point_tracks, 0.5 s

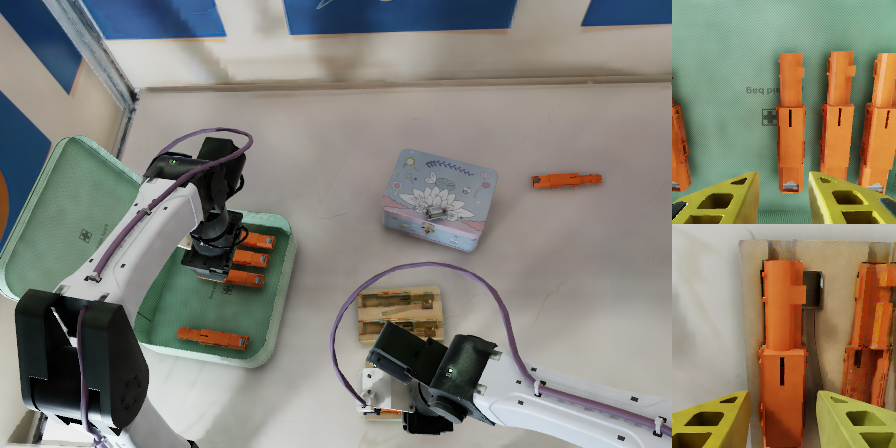R 119 266 773, -10 45 89, 3 -89 46, 31. L -189 61 849, -9 45 89, 19 -87 46, 24. Camera 856, -10 -45 -89
0: (438.0, 389.2, 0.666)
1: (416.7, 421.4, 0.761)
2: (415.4, 385.3, 0.784)
10: (210.5, 228.7, 0.742)
11: (223.8, 249.3, 0.859)
12: (216.0, 273.4, 0.839)

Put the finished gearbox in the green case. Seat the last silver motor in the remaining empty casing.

0: (437.4, 385.0, 0.646)
1: (416.7, 421.9, 0.738)
2: (415.2, 379.6, 0.765)
10: (210.5, 228.6, 0.742)
11: (224.7, 246.6, 0.861)
12: (215.1, 276.2, 0.836)
